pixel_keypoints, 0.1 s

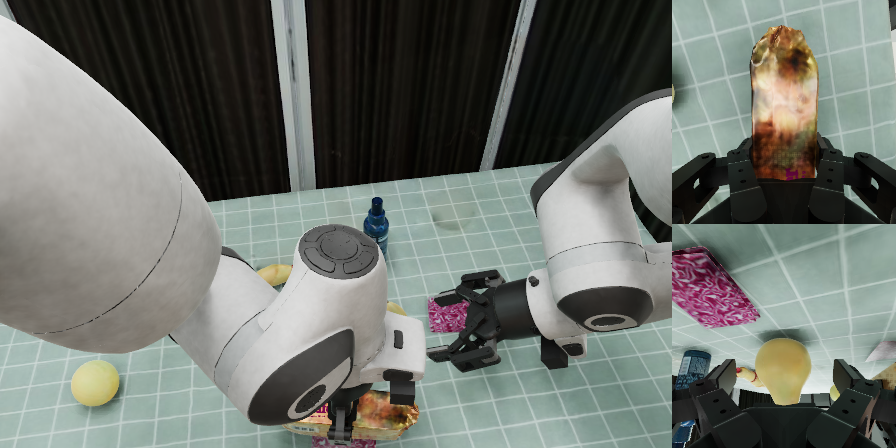R 145 147 805, -74 29 61, -24 73 -64, 84. L 11 241 719, 3 67 74, -8 74 -67, 44. Camera 755, -2 -67 -74

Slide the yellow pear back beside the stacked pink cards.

R678628502604605502594700498 L508721510509807521510763498
